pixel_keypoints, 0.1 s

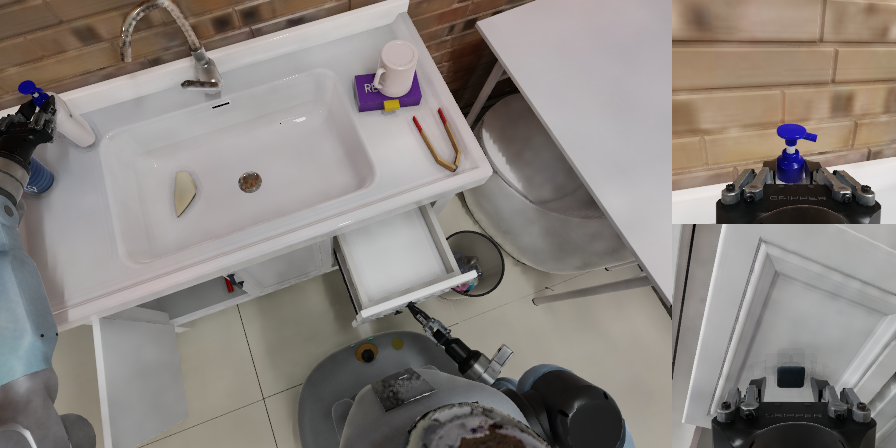R 196 215 970, -68 -63 36, 34 17 93, 50. L -572 -243 737, -9 -81 58, 100 -9 3, 30. Camera 1339, 0 -30 -95

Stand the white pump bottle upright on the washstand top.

R612676500574625496578624504 L185376502212313502202315503
